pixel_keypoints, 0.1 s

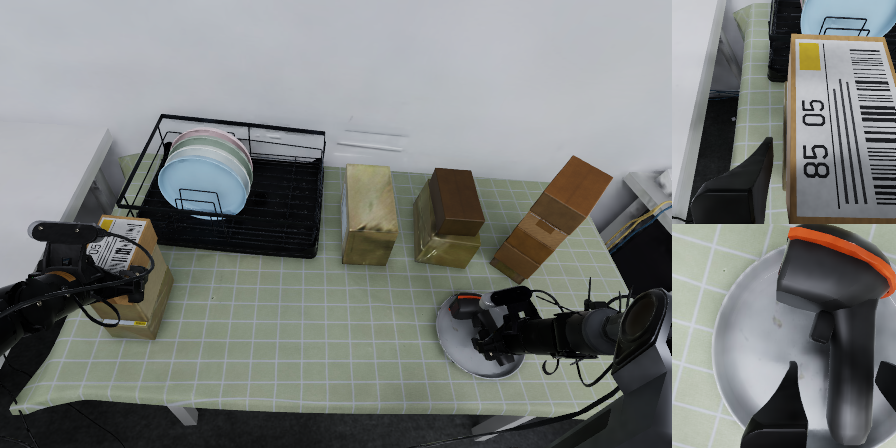R 312 227 797, -21 31 93, 95 -16 27, 69. L -362 79 641, -7 -6 100, 99 8 7, 99. Camera 765, 11 -61 -79

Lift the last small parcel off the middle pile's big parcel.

R705661468642674472683657474 L221604458310582466227573465
